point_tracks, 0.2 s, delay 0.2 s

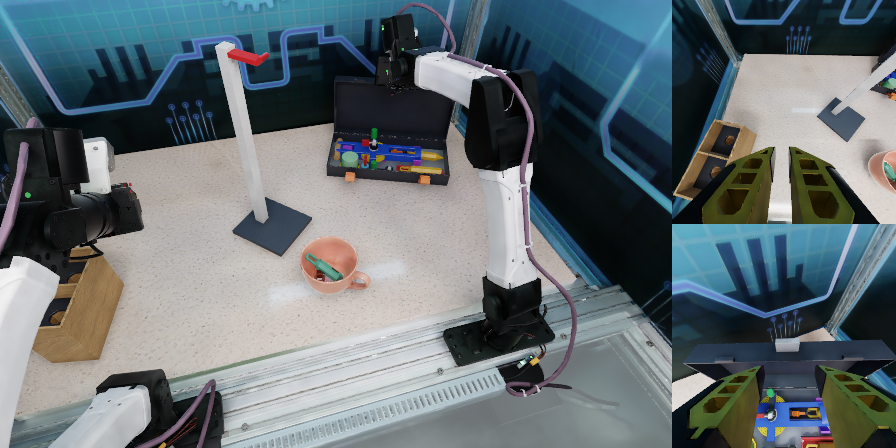R 153 -371 947, 11 -32 94, 99 10 -8, 54. L -329 -25 577, -21 -14 97, 96 -20 18, 14. Camera 694, 0 -66 -75
0: (400.1, 72.1, 0.834)
1: (382.6, 74.0, 0.950)
2: (412.6, 76.0, 0.944)
10: (85.3, 217.2, 0.461)
11: (131.3, 205.6, 0.581)
12: (107.1, 209.9, 0.574)

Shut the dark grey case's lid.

0: (400.4, 72.0, 0.846)
1: (383.1, 73.9, 0.963)
2: (412.5, 75.8, 0.957)
10: (85.3, 217.3, 0.461)
11: (131.2, 205.6, 0.580)
12: (107.0, 209.9, 0.574)
